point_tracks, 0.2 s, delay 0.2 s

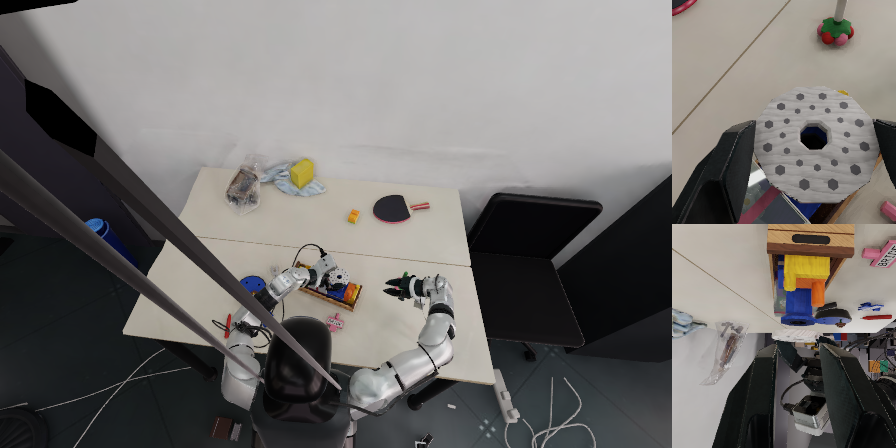R 161 198 953, -73 12 67, -39 74 -55, 23. L 9 171 999, 78 8 62, 38 73 -57, 68. Camera 1012, 3 -62 -79
0: (423.0, 288.0, 0.873)
1: (389.5, 281.4, 0.965)
2: (385.5, 292.9, 0.941)
10: (308.3, 277.1, 0.925)
11: (344.0, 287.4, 0.974)
12: (333.8, 265.3, 1.024)

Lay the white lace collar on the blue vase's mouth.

0: (423.0, 288.0, 0.873)
1: (389.6, 281.4, 0.965)
2: (385.6, 292.8, 0.941)
10: (308.3, 278.2, 0.931)
11: (343.5, 287.4, 0.983)
12: (334.0, 266.9, 1.028)
